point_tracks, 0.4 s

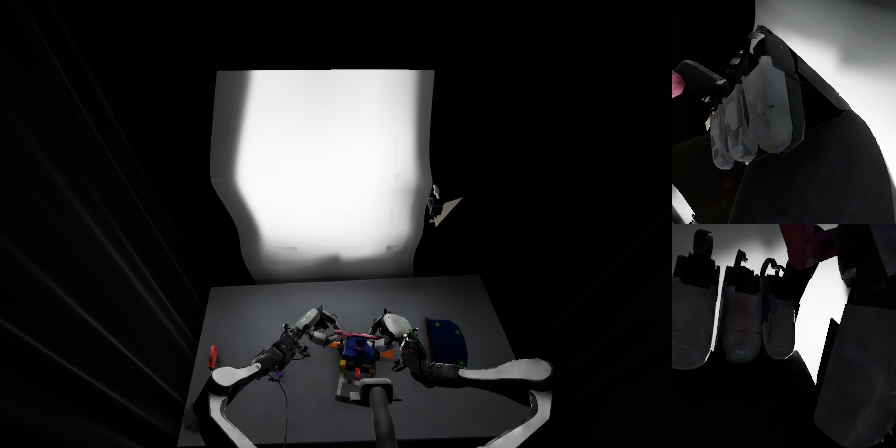R 118 385 1090, -87 22 44, -17 70 -69, 12, tips 31 94 73, 33 55 78, 25 75 10, 40 75 -2, 55 74 -17. L 4 382 1137, 95 -8 -29, 16 -67 73, 16, tips 35 -94 68, 35 -51 69, 16 -73 11, 31 -72 -3, 44 -72 -18. Camera 1193, -2 -71 -71
0: (405.1, 335.3, 1.037)
1: (371.4, 333.4, 1.101)
2: (370.5, 342.3, 1.079)
3: (0.031, 0.094, 0.073)
4: (0.033, 0.055, 0.078)
5: (0.025, 0.075, 0.010)
6: (0.040, 0.075, -0.002)
7: (0.055, 0.074, -0.017)
10: (305.6, 331.6, 1.172)
11: (337.9, 327.6, 1.149)
12: (336.2, 336.8, 1.124)
13: (0.035, -0.094, 0.068)
14: (0.035, -0.051, 0.069)
15: (0.016, -0.073, 0.011)
16: (0.031, -0.072, -0.003)
17: (0.044, -0.072, -0.018)

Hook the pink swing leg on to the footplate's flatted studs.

0: (404.8, 333.6, 1.042)
1: (371.0, 333.5, 1.101)
2: (370.4, 339.0, 1.087)
10: (305.6, 331.7, 1.171)
11: (337.5, 329.6, 1.144)
12: (336.6, 334.7, 1.129)
